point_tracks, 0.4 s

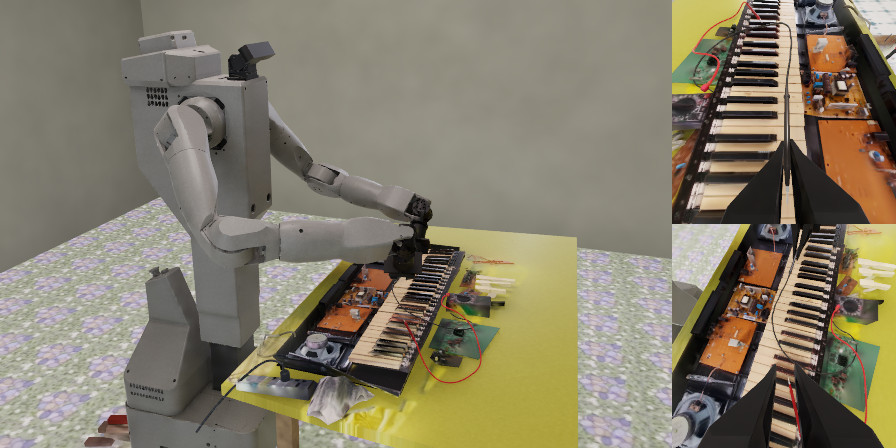R 187 149 1749, 7 52 85, 99 3 -10, 21. L 247 137 2061, -26 87 -43, -94 -11 33, 7. Camera 927, 0 -94 -34
0: (403.3, 256.8, 1.646)
1: (394.8, 276.5, 1.751)
2: (409.5, 277.1, 1.747)
10: (417.3, 233.7, 2.112)
11: (406.1, 264.6, 2.065)
12: (414.1, 265.7, 2.056)

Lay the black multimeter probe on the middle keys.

0: (415.2, 267.8, 1.585)
1: (400.6, 289.2, 1.685)
2: (417.8, 288.7, 1.687)
10: (417.7, 240.0, 2.135)
11: (407.4, 270.8, 2.087)
12: (413.6, 271.7, 2.080)
